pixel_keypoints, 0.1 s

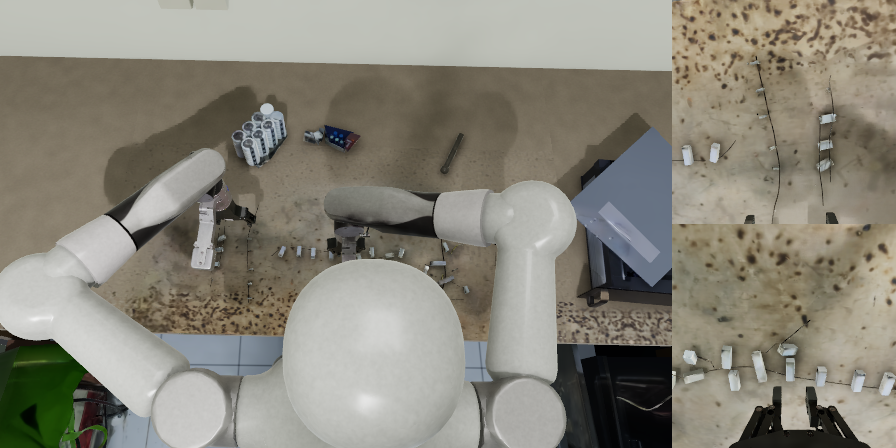R 23 67 1217, -1 36 93, -100 2 -2, 23. L -241 -8 1184, 4 33 94, -100 -7 7, 69. Camera 1220, 1 -36 -93

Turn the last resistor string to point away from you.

R511522520520546518500546519 L385467500379493500419497500
